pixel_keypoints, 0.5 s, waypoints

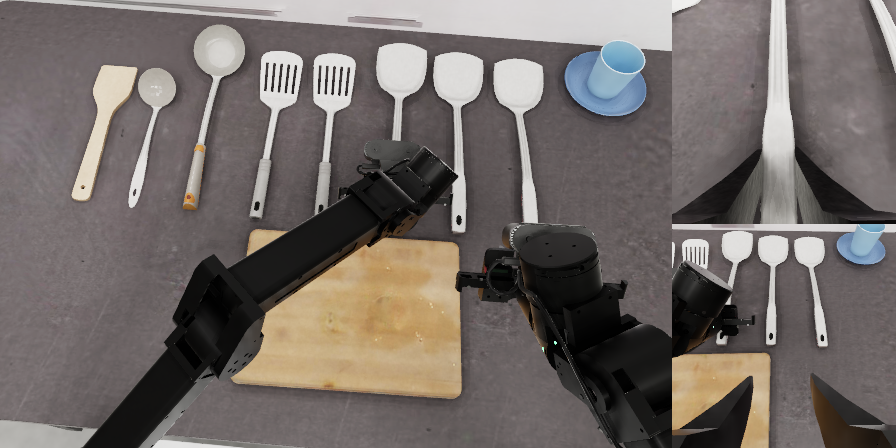R 215 37 667, 4 -37 93, 100 8 -1, 42. L 94 -59 944, 6 -24 97, 99 10 -4, 24. Camera 854, 2 -43 -90

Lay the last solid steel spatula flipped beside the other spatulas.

R717626498659544498712550498 L559470510572450510536446509
